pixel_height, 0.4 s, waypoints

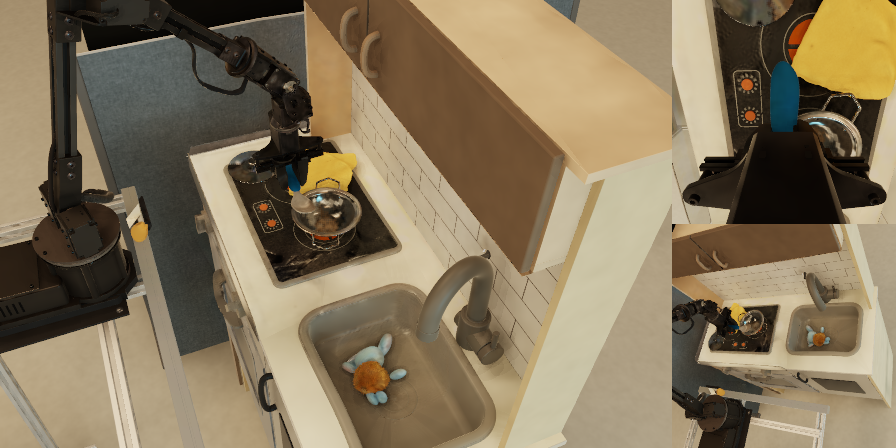R -67 632 727, 2 100 2, 93 -3 37, 19. Camera 775, 0 71 71, 100 0 0

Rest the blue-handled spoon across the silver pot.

R318187139498486501481
